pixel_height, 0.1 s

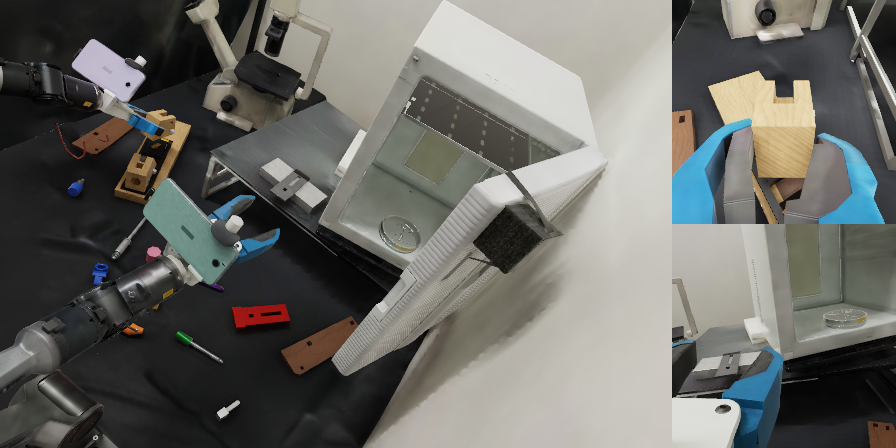R 84 570 573, 64 -3 77, 77 12 -63, 61. L -192 741 967, 50 52 70, 84 -10 -53, 44. Camera 867, 26 66 71, 93 -37 0

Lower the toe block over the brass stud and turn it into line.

R261219297500500500501 L153126106498495502487
